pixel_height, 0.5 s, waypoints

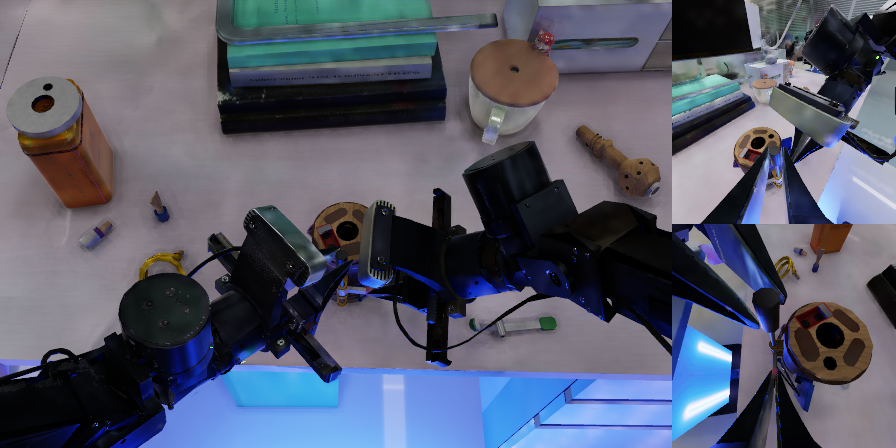R 42 616 259, -71 70 10, 10 -4 99, 4. L -5 549 258, 73 23 64, 66 -2 -75, 10. Camera 682, -1 88 48, 100 1 0

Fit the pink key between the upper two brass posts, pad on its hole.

R382290066500500500496 L335264131500500500493
